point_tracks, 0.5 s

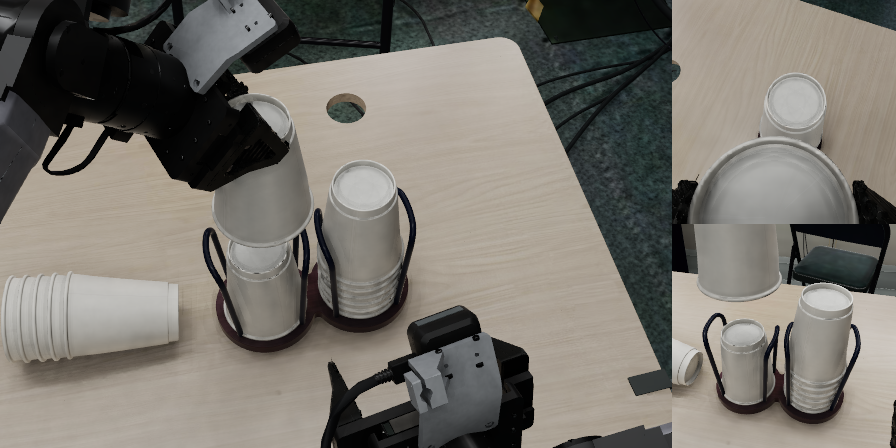R 45 96 615, -34 -59 73, 93 -30 19, 94. L -63 -76 655, 59 11 80, 52 71 -48, 62. Camera 819, 0 -56 -83
0: (474.6, 493.5, 0.527)
1: (324.5, 383.5, 0.604)
2: (469.8, 331.3, 0.626)
10: (131.4, 88.1, 0.559)
11: (279.6, 160.7, 0.636)
12: (228.8, 90.9, 0.675)

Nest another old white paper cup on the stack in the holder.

0: (474.5, 493.6, 0.527)
1: (324.2, 383.6, 0.604)
2: (469.9, 331.3, 0.626)
10: (314.5, 87.6, 0.543)
11: (392.9, 91.9, 0.655)
12: (291.1, 78.3, 0.665)
